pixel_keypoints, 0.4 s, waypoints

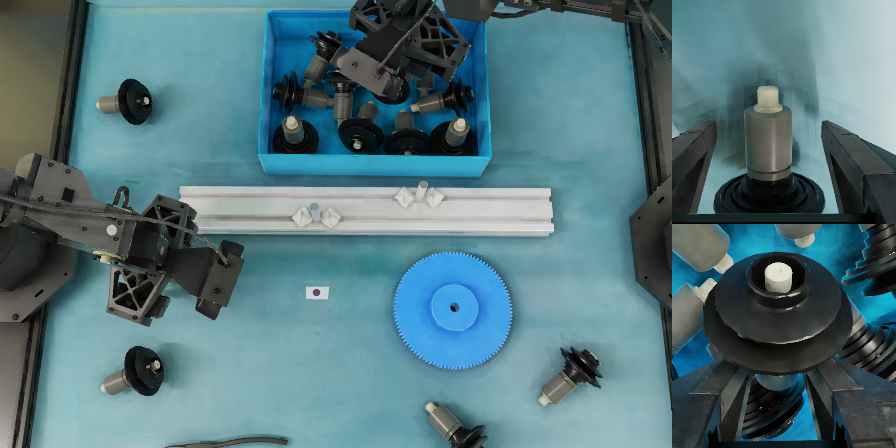R 93 -218 836, 1 27 96, -83 -53 16, 25. L -220 63 799, 2 26 96, -32 91 -25, 56. Camera 801, -2 -27 -96

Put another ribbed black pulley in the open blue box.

R575191507573274508561264504 L306540501323613500346529501
